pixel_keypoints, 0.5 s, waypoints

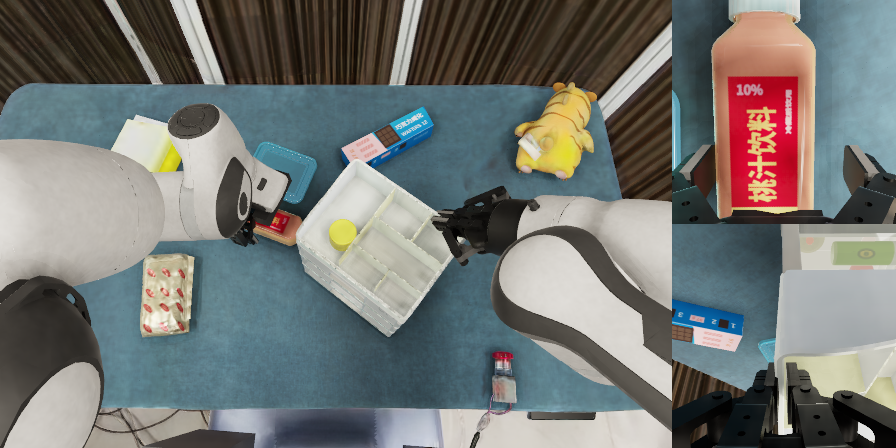R 162 -5 644, -50 -10 86, -62 74 -28, 5. L -148 -6 865, 11 40 91, -37 87 -33, 75. Camera 845, -1 -35 -94

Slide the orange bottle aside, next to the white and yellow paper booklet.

R677509500612487499605503501 L413453515421525514440464513
